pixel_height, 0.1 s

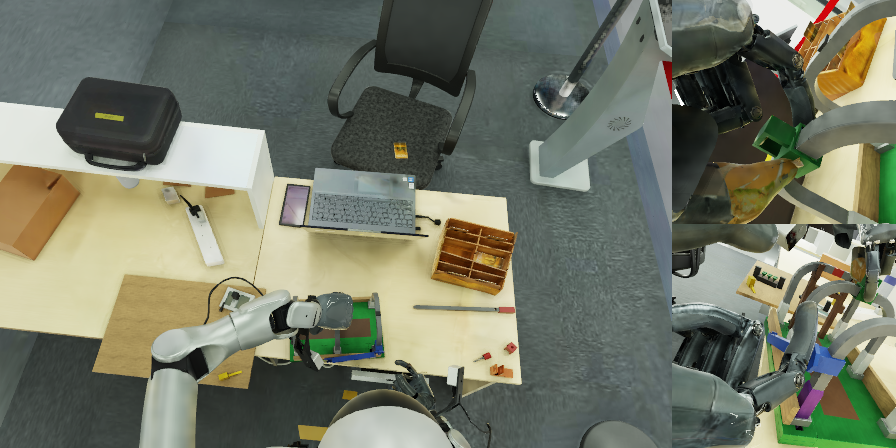R 168 1153 187, -73 -47 49, 8 65 76, 36, tips 26 106 127, 18 149 136, 2 107 74, -19 110 78, -39 109 74. L 12 1170 329, -2 87 49, -100 0 -5, 17, tips 56 -117 111, 57 -142 128, 28 -105 68, 7 -114 72, -12 -119 68. Camera 1320, 1 89 46, 100 -1 0

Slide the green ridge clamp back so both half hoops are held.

R399371167500500500504t500500500i500499500r500500500 L336316150500500500518t500500500i500500500r500500500
